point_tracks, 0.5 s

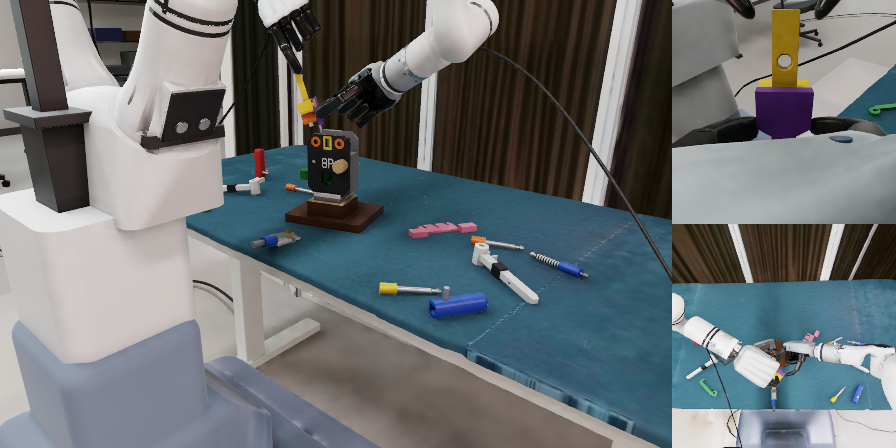R -28 -195 905, -95 30 2, -6 -24 97, 39, tips -11 95 124, -26 125 149, -24 69 86, -40 74 73, -55 78 62. L -65 -264 887, 29 93 23, 5 22 -97, 38, tips -12 92 125, 3 126 151, 10 72 83, 28 75 80, 45 79 71. Camera 377, 0 -94 -35
0: (385.2, 91.8, 0.903)
1: (320.3, 113.1, 0.876)
2: (319.4, 112.2, 0.933)
3: (-0.011, 0.095, 0.124)
4: (-0.026, 0.125, 0.149)
5: (-0.024, 0.069, 0.086)
6: (-0.040, 0.074, 0.073)
7: (-0.055, 0.078, 0.062)
10: (276.2, -1.3, 0.860)
11: (297.7, 69.4, 0.859)
12: (298.3, 71.8, 0.915)
13: (-0.012, 0.092, 0.125)
14: (0.003, 0.126, 0.151)
15: (0.010, 0.072, 0.083)
16: (0.028, 0.075, 0.080)
17: (0.045, 0.079, 0.071)

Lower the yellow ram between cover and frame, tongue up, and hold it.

0: (385.2, 91.8, 0.903)
1: (320.0, 112.9, 0.895)
2: (319.7, 112.6, 0.915)
10: (277.7, 7.3, 0.864)
11: (299.7, 77.5, 0.863)
12: (300.3, 79.3, 0.918)
13: (-0.012, 0.091, 0.125)
